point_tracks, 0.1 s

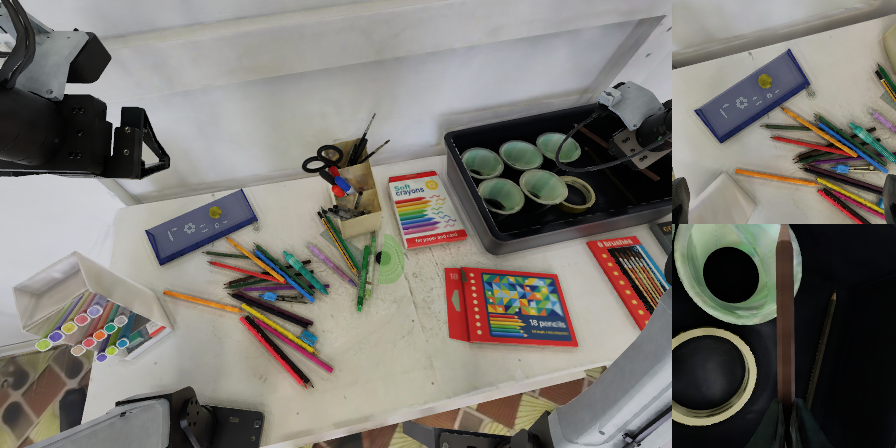R 524 -139 563, 21 2 98, 79 -60 -15, 7. L -247 -74 343, 7 4 100, 100 3 -7, 98. Camera 567, -4 -51 -86
0: (675.0, 127.4, 0.446)
1: (611.2, 153.6, 0.565)
2: (624.7, 144.4, 0.561)
10: (-10.9, 117.2, 0.224)
11: (167.4, 159.3, 0.339)
12: (68.6, 157.4, 0.347)

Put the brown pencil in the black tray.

0: (673.6, 131.3, 0.476)
1: (619.8, 153.9, 0.594)
2: (630.8, 148.4, 0.589)
10: (-11.1, 117.1, 0.223)
11: (167.3, 159.2, 0.339)
12: (68.5, 157.3, 0.347)
